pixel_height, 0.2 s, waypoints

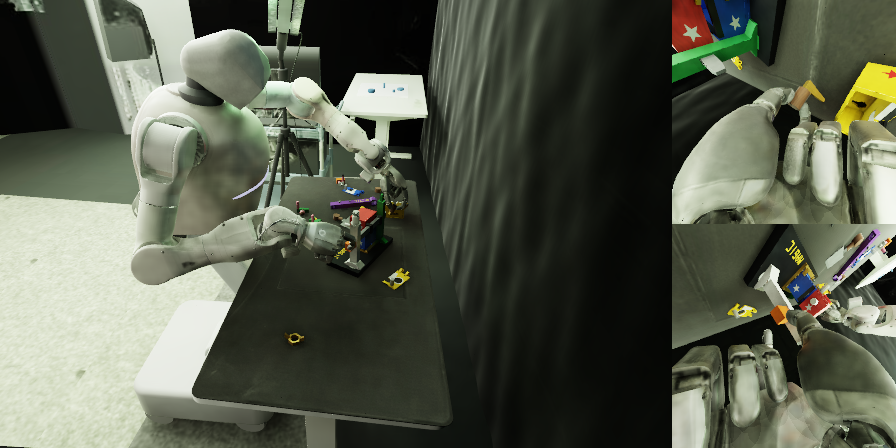R 17 681 959, 40 77 49, -79 2 61, 35, tips -54 -73 197, -51 -116 196, -28 -80 96, -7 -84 89, 10 -90 78. L 214 741 1284, -9 85 -52, 83 35 44, 16, tips -41 81 192, -40 105 191, -25 77 97, -6 79 93, 13 85 83. Camera 816, 0 53 85, 100 0 0

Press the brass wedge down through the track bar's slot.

R342246135500500500502t500500500i500500500r500500500 L392207082483482514484l500500500
